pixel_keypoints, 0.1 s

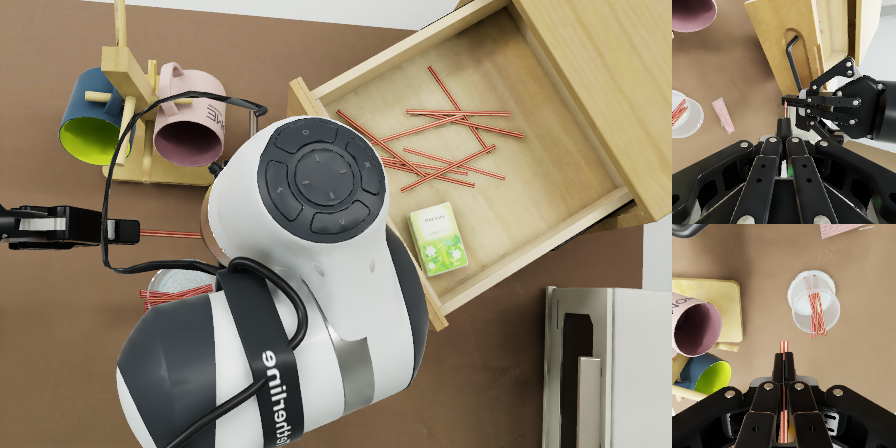R -110 13 679, -29 9 95, 0 100 -10, 3. L -193 8 620, 75 5 66, 66 -7 -75, 3. Camera 1010, 9 -10 -99

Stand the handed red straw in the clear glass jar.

R410503500391505500391533500 L149497495294511499285513494
